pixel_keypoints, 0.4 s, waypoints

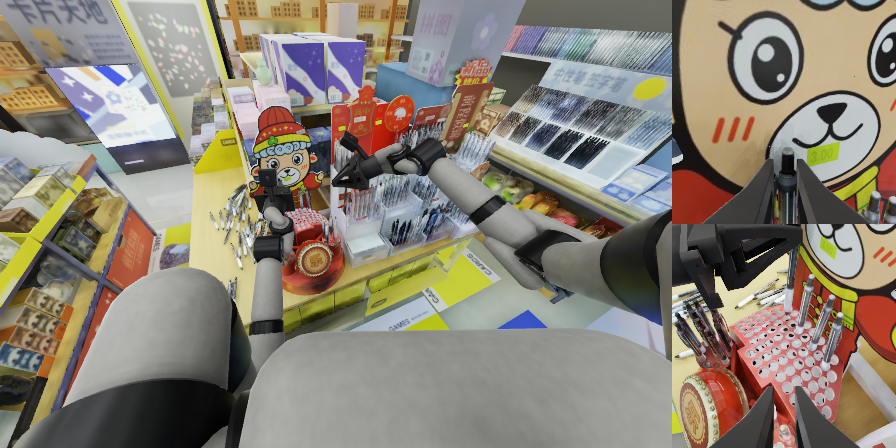R 0 -119 608, -85 29 43, 13 -69 71, 10. L -174 -122 643, -8 -74 67, 100 -5 6, 12. Base. Camera 676, 2 -71 -71

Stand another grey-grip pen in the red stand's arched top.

R539413500499444495501433505 L440486513447445511441445512 B500500500
